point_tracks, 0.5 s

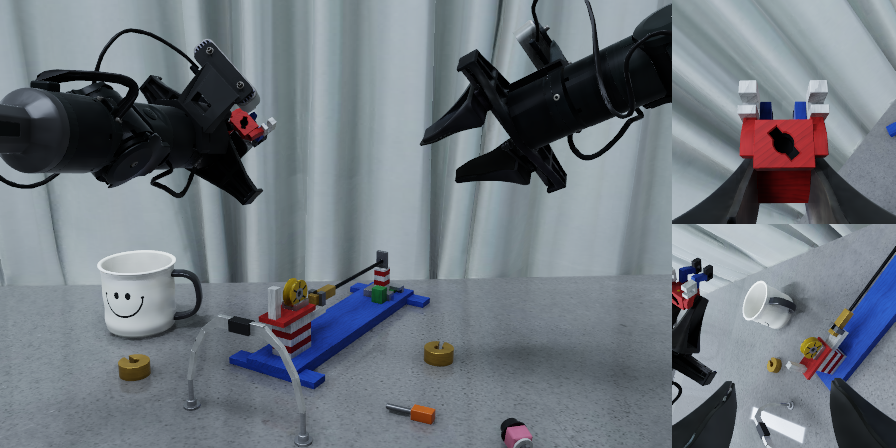R 113 -71 698, -74 31 59, 62 66 43, 49. L -112 -92 774, 30 -9 95, 67 73 -14, 24. Camera 369, 0 -96 -27
0: (565.5, 101.3, 0.627)
1: (431.4, 126.6, 0.684)
2: (470.2, 176.3, 0.713)
10: (175.3, 137.1, 0.660)
11: (245.7, 154.1, 0.771)
12: (219.3, 125.0, 0.777)

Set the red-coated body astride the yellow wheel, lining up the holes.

0: (572.1, 112.6, 0.642)
1: (442.5, 154.9, 0.693)
2: (483.4, 178.6, 0.738)
10: (171.1, 141.3, 0.663)
11: (218.9, 177.8, 0.778)
12: (196.0, 161.1, 0.784)
